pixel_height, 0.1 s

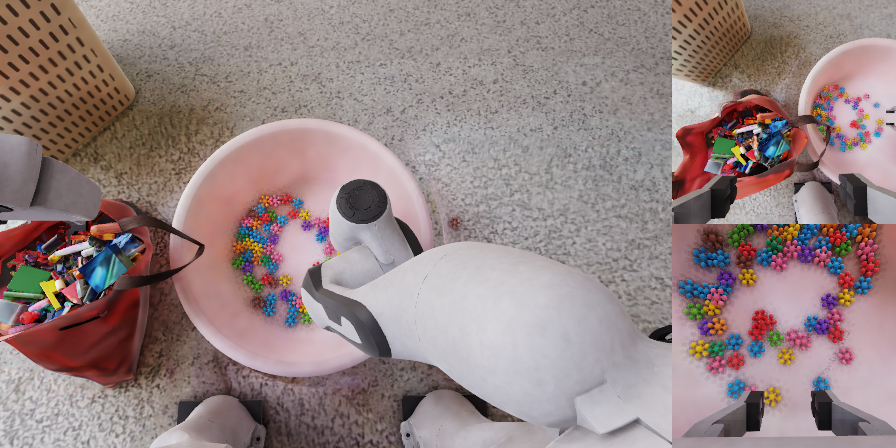R 32 765 167, -1 100 -1, 5 1 100, 36. L -354 430 132, -2 100 -1, 100 2 1, 77. Camera 871, 0 96 27, 100 0 0

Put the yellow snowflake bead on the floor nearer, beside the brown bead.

R345249086501499499501 L035216442
